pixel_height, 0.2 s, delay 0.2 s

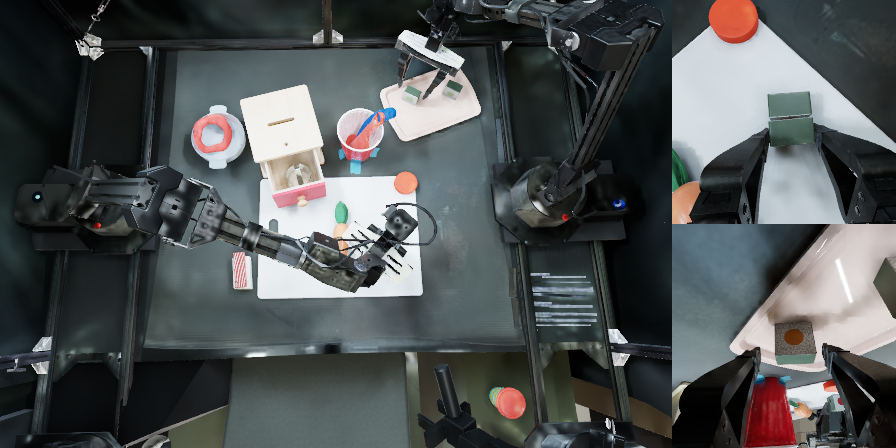R 190 852 523, -21 91 -35, 85 0 -52, 57. L 122 859 161, 41 79 46, 76 -1 -65, 38. Camera 888, 1 98 22, 100 -1 0

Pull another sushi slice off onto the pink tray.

R421124061499504500502 L388239030500500500483
